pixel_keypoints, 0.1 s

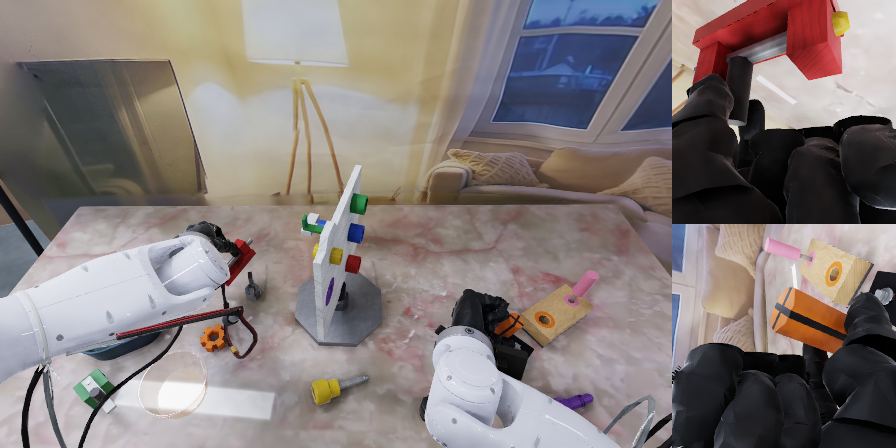R 290 185 637, 74 46 49, -7 78 -63, 20, tips -11 -133 178, -12 -169 181, -18 -134 104, -4 -136 98, 14 -135 95. L -231 41 788, 62 -11 78, -79 -17 59, 13, tips 17 142 191, 14 165 179, 1 131 108, 14 131 99, 30 132 94. Camera 720, 0 -71 -71

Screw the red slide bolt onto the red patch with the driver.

R625610493654635507656652529t500500500i500500500 L355539504406521492411523500t500500500
